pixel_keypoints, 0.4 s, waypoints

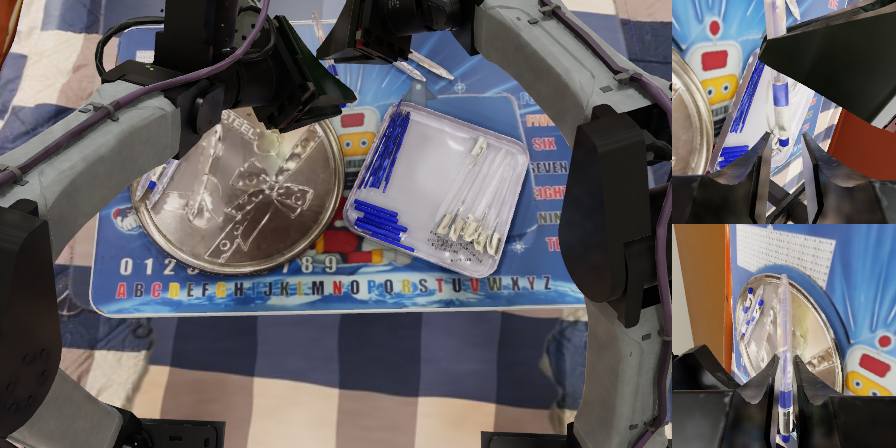R -7 -206 715, -72 -10 68, 67 11 73, 10. L 0 -142 687, 68 -24 70, 59 -39 -71, 24. Camera 733, -2 -30 -95

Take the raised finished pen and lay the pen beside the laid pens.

R583220501493234506508243500 L409333490503299492477332496
